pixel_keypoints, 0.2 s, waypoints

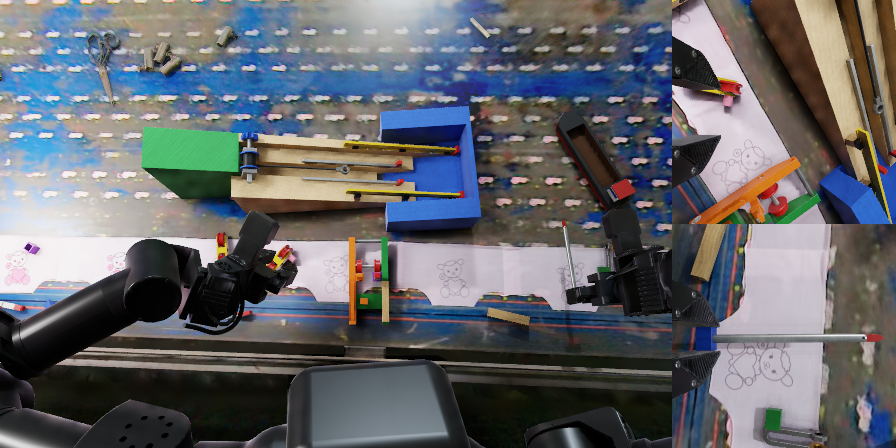R 483 145 994, -1 26 97, 100 -4 2, 21. L -110 79 993, 31 -10 95, 84 49 -22, 42. Camera 1102, -7 -24 -97

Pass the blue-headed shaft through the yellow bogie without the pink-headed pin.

R777591441728599446741598450 L434590455478567453454551455
